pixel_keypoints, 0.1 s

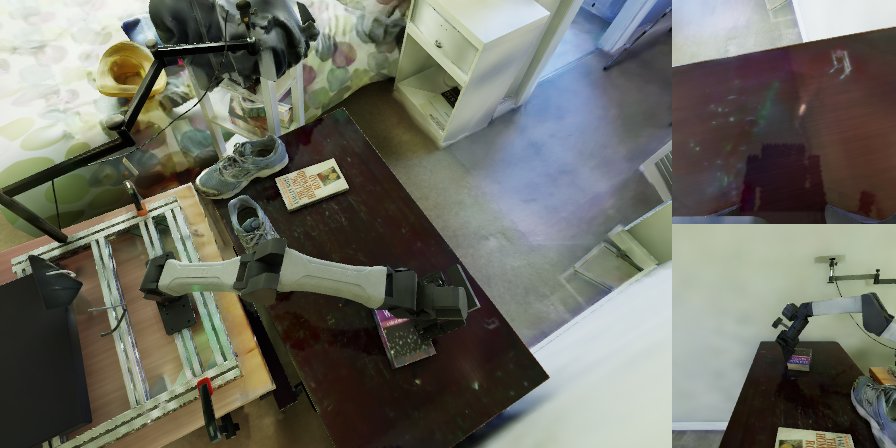R 203 212 908, 51 22 83, 32 85 -42, 73. Camera 932, 0 -44 -90

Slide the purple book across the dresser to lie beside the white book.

R552641481550615494575670495
